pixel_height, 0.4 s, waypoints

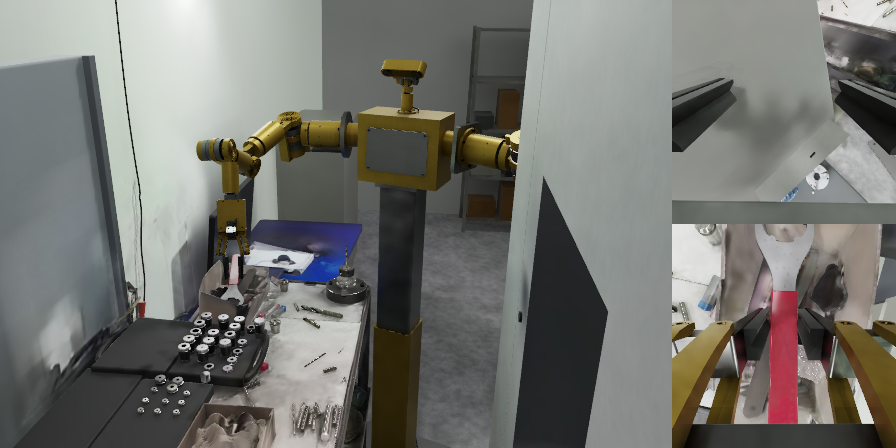R -306 751 1614, 3 96 -28, -100 0 -8, 29. L 614 442 1648, -38 64 -66, -57 40 72, 91. Camera 865, 0 34 94, 100 0 0

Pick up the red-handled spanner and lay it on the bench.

R244253183498499500471 L550172423500500500500
